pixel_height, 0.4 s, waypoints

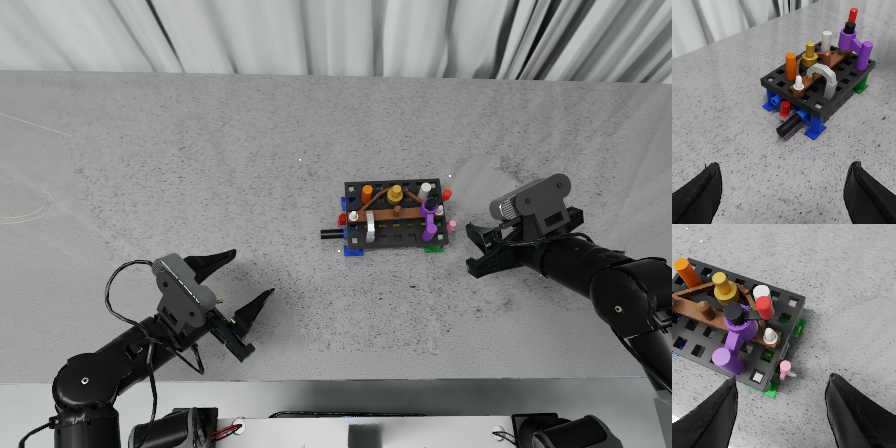R 222 575 231, -34 70 62, 89 2 46, 47. L -121 580 154, 64 37 67, 71 4 -70, 70. Camera 740, 0 93 37, 100 0 0

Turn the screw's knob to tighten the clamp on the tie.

R510259163516492508510 L247276160500500500501
